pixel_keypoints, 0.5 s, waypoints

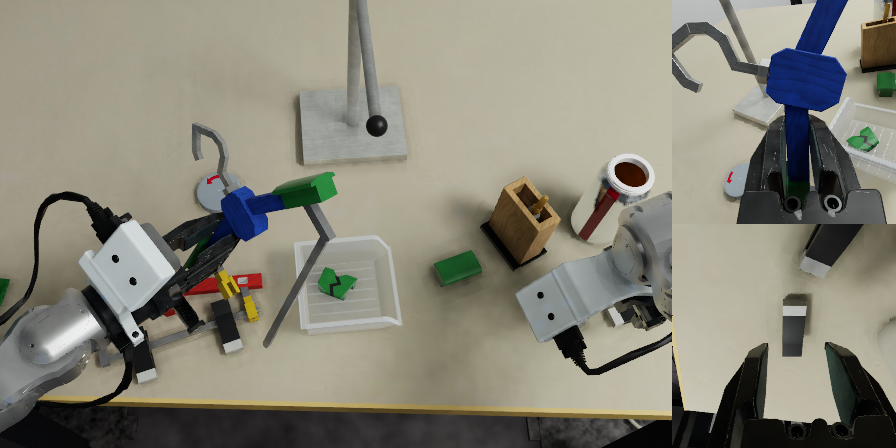R 286 74 657, 24 39 89, -31 -84 45, 37. L -94 4 594, 74 -54 41, 64 76 -15, 14. Camera 670, 0 -46 -89

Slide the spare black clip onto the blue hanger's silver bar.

R816570562809667552781585553 L274627500400519502386494498
